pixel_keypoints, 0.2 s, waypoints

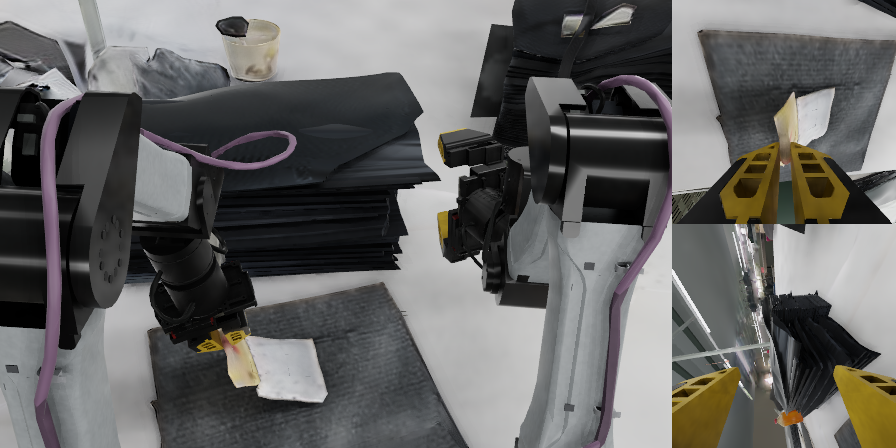R 137 -52 938, -37 -43 82, 6 87 49, 94. L -124 126 839, 16 63 76, 94 -33 8, 8. Camera 742, 1 -76 -65

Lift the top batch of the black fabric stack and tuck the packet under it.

R662500500 L343533447394601466379616466
